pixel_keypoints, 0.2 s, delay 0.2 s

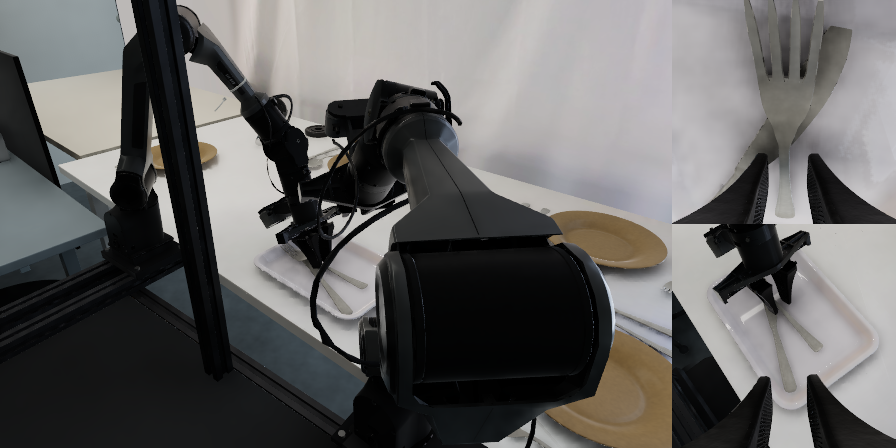R 25 -26 630, -15 33 93, 97 -12 20, 20. L -30 65 872, 28 94 20, 59 -33 74, 23. Camera 510, 0 -87 -49

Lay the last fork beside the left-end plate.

R538414500504475500532470500 L466461500487549490481555510
